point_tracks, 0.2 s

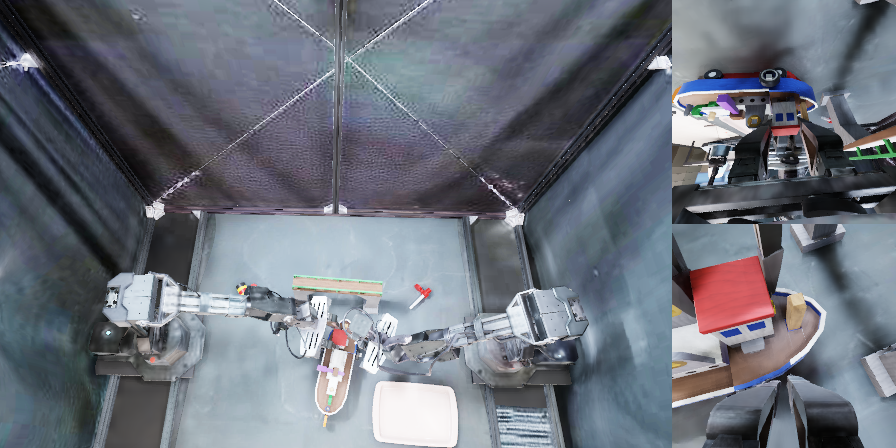R 68 321 1171, -51 14 85, 46 -79 40, 4. L 3 302 1127, 47 47 75, 19 -88 44, 38. Camera 1251, 1 -44 -90
0: (387.4, 345.2, 1.069)
1: (358.9, 344.7, 1.166)
2: (362.7, 336.9, 1.176)
10: (314.2, 324.4, 1.037)
11: (339.2, 327.2, 1.139)
12: (335.1, 348.9, 1.114)

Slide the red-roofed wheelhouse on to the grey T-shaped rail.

0: (387.4, 345.2, 1.069)
1: (359.0, 344.6, 1.166)
2: (362.6, 337.0, 1.176)
10: (315.3, 325.1, 1.037)
11: (339.1, 334.8, 1.130)
12: (337.8, 342.3, 1.122)
